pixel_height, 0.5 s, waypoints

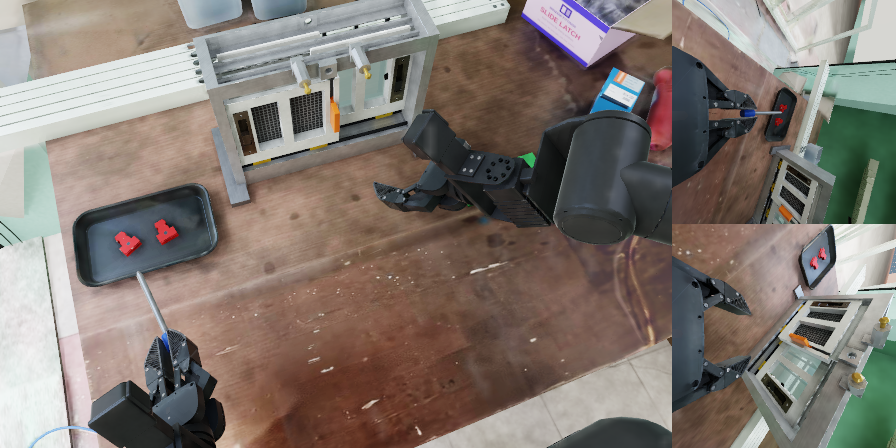R 90 692 455, -51 65 56, 53 -28 80, 78. L -217 691 173, -37 48 80, 82 -24 52, 16. Camera 783, 0 89 45, 100 0 0

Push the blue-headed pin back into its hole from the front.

R467158072478455452499 L251272159531507440484
